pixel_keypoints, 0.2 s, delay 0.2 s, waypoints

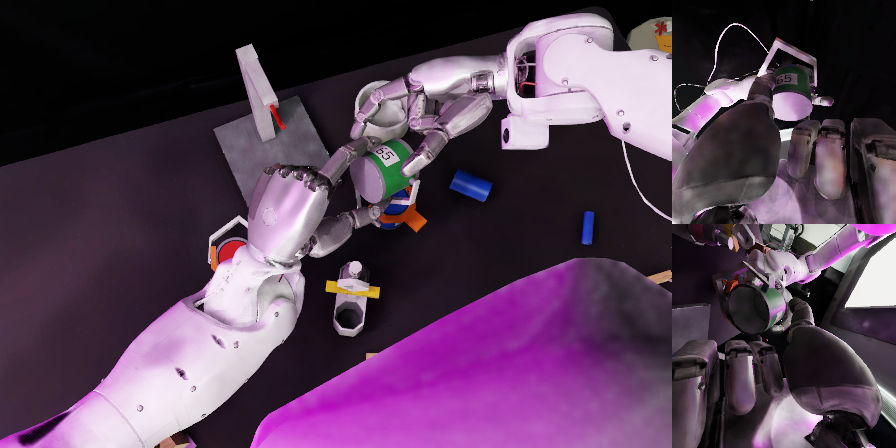R 64 -83 636, -60 80 10, 60 52 -61, 76, tips -52 -57 196, -50 -149 200, -24 -81 96, -2 -80 89, 17 -88 80. L 47 -60 656, 80 -42 43, -24 -88 -41, 58, tips -48 65 189, -49 140 195, -24 86 93, -4 87 86, 15 92 76. Camera 795, 0 -33 -94

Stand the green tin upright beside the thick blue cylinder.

R608301516520396517575455514t500499500i500500500 L456486500532387503543461496t500500500
